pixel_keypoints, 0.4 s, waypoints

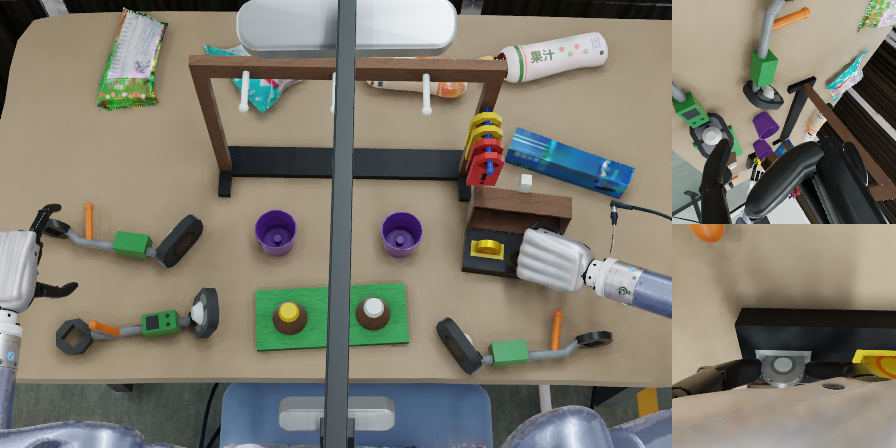R 322 49 1320, 8 1 100, -99 -11 8, 32, tips -11 91 131, -25 113 150, -27 73 96, -43 81 86, -57 79 69. L -384 36 1171, 64 -23 73, -15 -97 -18, 99, tips 29 60 145, 40 150 147, 37 72 86, 53 78 76, 67 77 62. Camera 1278, 0 -38 -93

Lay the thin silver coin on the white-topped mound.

R708529472703547475680539473t500500500
